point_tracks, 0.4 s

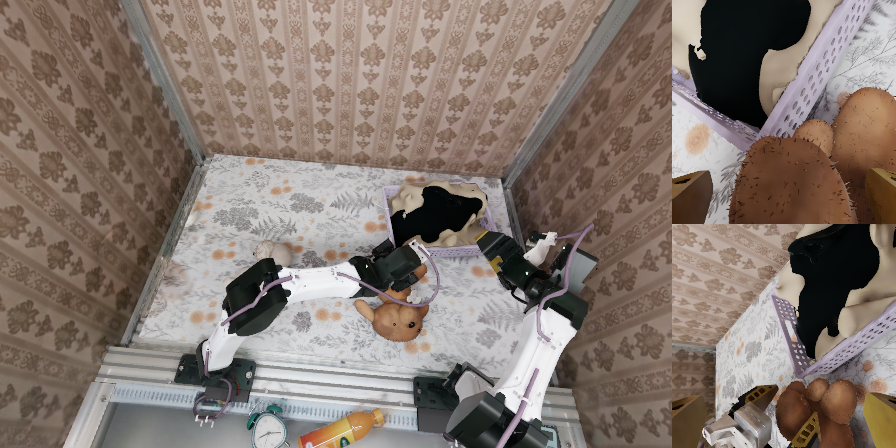R 354 61 778, -34 -43 84, 59 60 55, 82. L 179 101 934, 44 -17 88, 58 80 -13, 79. Camera 962, 1 -54 -84
0: (530.0, 279.3, 0.678)
1: (479.9, 237.5, 0.751)
2: (494.6, 261.8, 0.806)
10: (386.7, 272.8, 0.828)
11: (410.5, 274.5, 0.927)
12: (389.2, 245.7, 0.941)

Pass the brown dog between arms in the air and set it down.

0: (530.0, 279.3, 0.678)
1: (479.9, 237.6, 0.751)
2: (494.7, 261.9, 0.806)
10: (387.0, 272.6, 0.829)
11: (411.1, 275.9, 0.927)
12: (390.5, 246.1, 0.942)
